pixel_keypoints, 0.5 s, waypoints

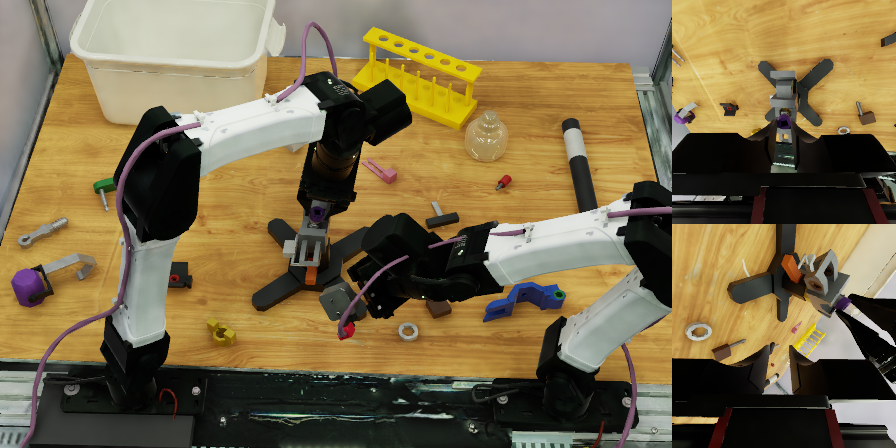R 73 53 1375, -45 1 89, -47 -85 -23, 27. L -24 -27 1385, -14 27 95, 97 22 8, 21. Camera 1199, 0 -64 -77

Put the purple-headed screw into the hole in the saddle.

L494446508490484507477480508
